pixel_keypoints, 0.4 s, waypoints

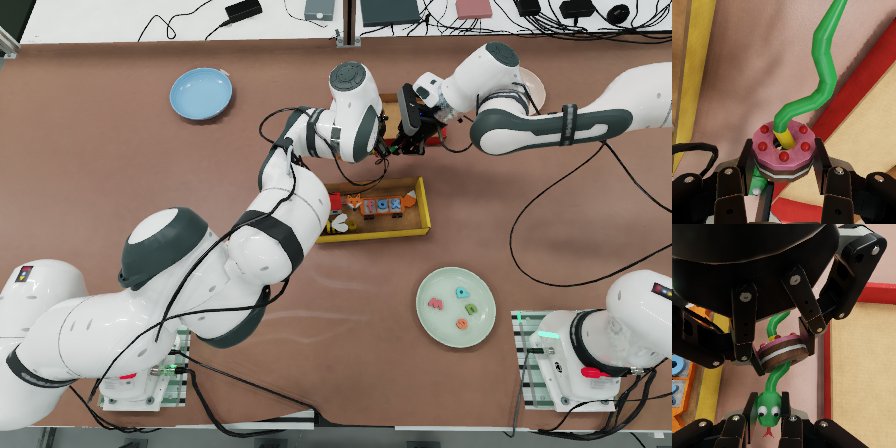R 168 -210 963, -45 34 82, -10 -94 33, 23. L 118 -214 970, 27 17 95, -47 -84 28, 47. Camera 938, -2 -33 -94

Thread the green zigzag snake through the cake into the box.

R589350500561393504559383496 L536358503541381496546392507
